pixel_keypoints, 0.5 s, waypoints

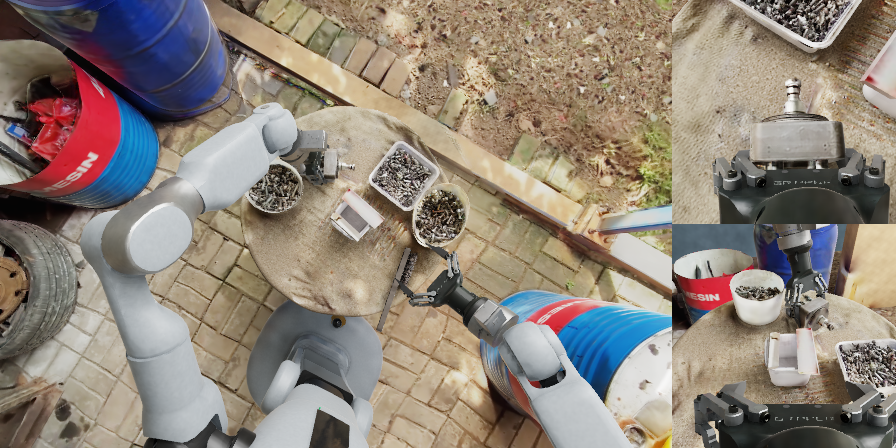R 166 82 844, -58 -49 65, 68 -73 5, 101. L -19 -156 1031, 38 10 92, -7 99 -8, 80. Camera 1047, -1 -7 -100

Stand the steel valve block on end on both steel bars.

R615603500555586500592523500 L469369323491417343493369342
